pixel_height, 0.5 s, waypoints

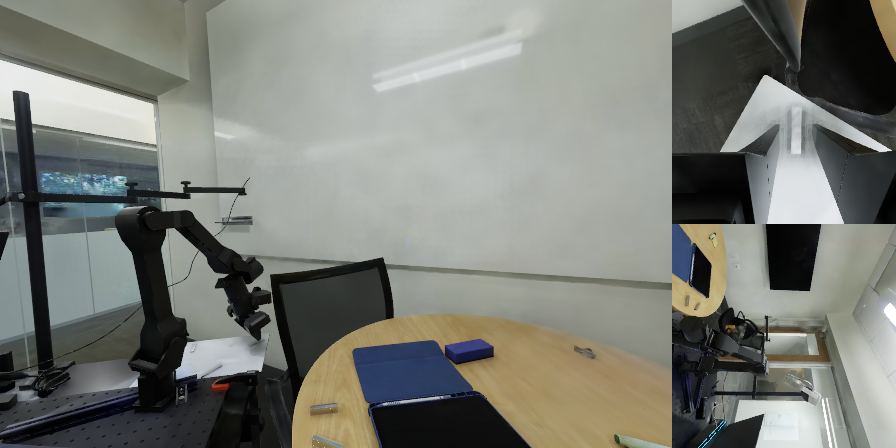R -256 377 777, 24 95 20, 64 0 -77, 29. Camera 436, 0 7 100, 100 4 0

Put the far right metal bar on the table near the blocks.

R256339047500500500499
